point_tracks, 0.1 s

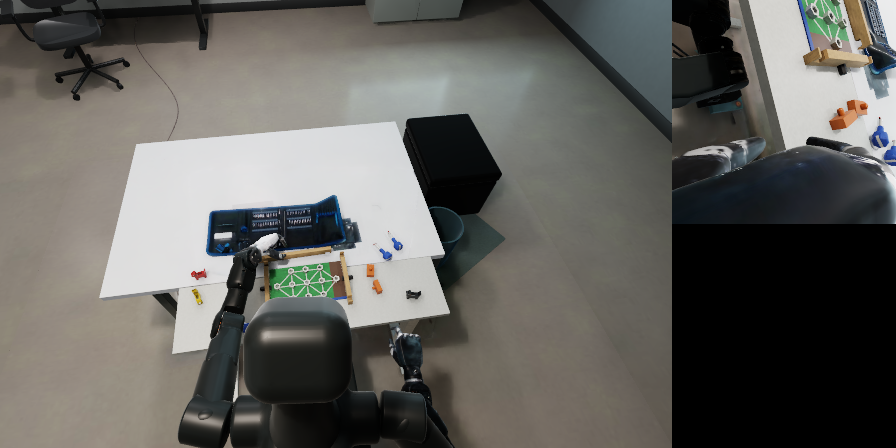R 181 365 1159, -52 -17 84, 15 -98 -11, 31, tips -33 86 168, -36 139 179, -33 94 115, -52 94 112, -70 99 108. L -197 104 1362, 62 42 66, -5 -82 57, 33, tips 3 89 164, 5 145 178, 14 99 111, 32 102 111, 50 107 111. Camera 1237, 2 -57 -82
0: (417.2, 352.5, 1.058)
1: (390.0, 342.5, 1.161)
2: (392.5, 327.8, 1.156)
3: (-0.033, 0.086, 0.168)
4: (-0.036, 0.139, 0.179)
5: (-0.033, 0.094, 0.115)
6: (-0.052, 0.094, 0.112)
7: (-0.070, 0.099, 0.108)
10: (261.5, 238.6, 1.283)
11: (285.4, 245.1, 1.378)
12: (284.8, 257.0, 1.347)
13: (0.003, 0.089, 0.164)
14: (0.005, 0.145, 0.178)
15: (0.014, 0.099, 0.111)
16: (0.032, 0.102, 0.111)
17: (0.050, 0.107, 0.111)

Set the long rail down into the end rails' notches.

0: (417.2, 352.5, 1.058)
1: (389.8, 343.3, 1.162)
2: (392.6, 327.0, 1.156)
10: (264.2, 240.4, 1.295)
11: (287.7, 246.3, 1.390)
12: (287.2, 259.2, 1.357)
13: (0.003, 0.090, 0.164)
17: (0.050, 0.107, 0.110)
